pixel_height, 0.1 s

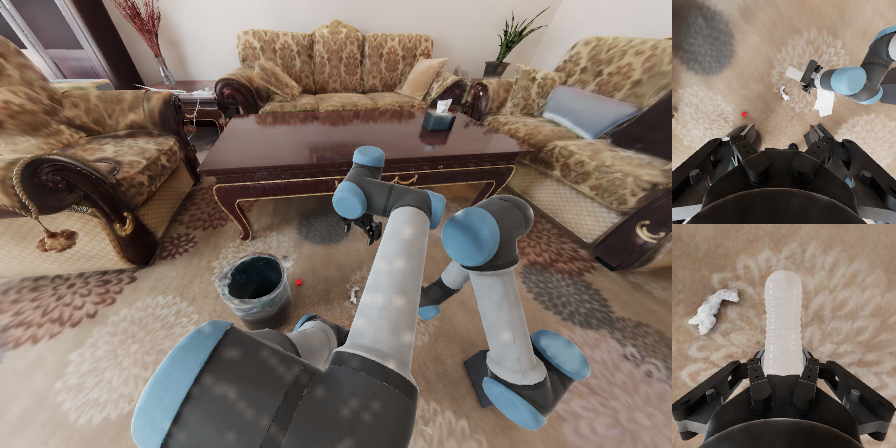R 248 940 514, -11 97 23, 90 0 43, 53. L 83 514 500, 0 100 3, 76 2 -65, 85. Camera 972, 1 68 74, 100 -1 0

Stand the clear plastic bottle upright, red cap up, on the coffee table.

R386288093501498500460 L358236458
